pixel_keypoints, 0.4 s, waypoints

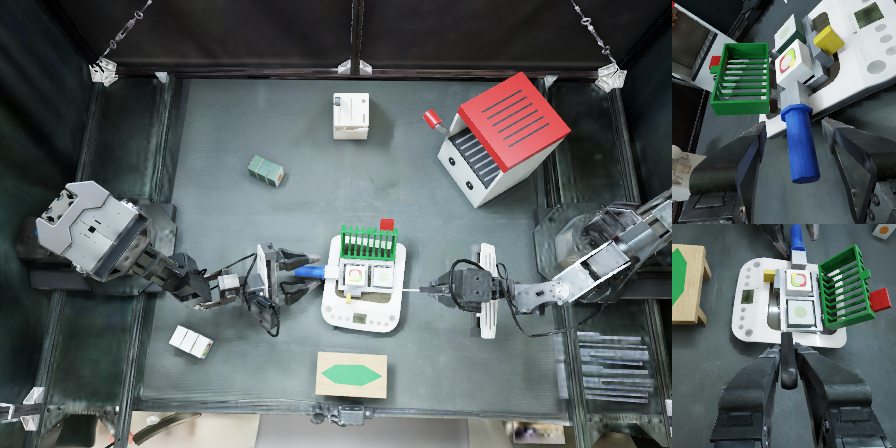R 170 116 852, -76 7 64, 6 -98 18, 9. L -42 91 954, 94 -13 33, -4 88 48, 46. Camera 990, 0 -30 -95

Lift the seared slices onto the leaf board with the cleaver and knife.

R662599500596607500596590498 L409585430473599433474548435
